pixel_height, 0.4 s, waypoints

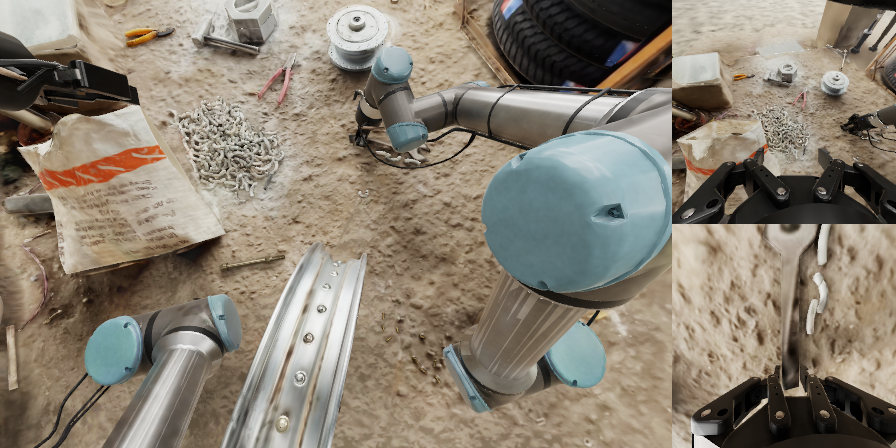R 51 716 481, -17 98 12, -22 8 -97, 34. L -344 308 280, 1 87 50, 100 -1 1, 88. Camera 734, -3 96 27, 100 3 0

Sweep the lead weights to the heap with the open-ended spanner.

R359139020501505500466
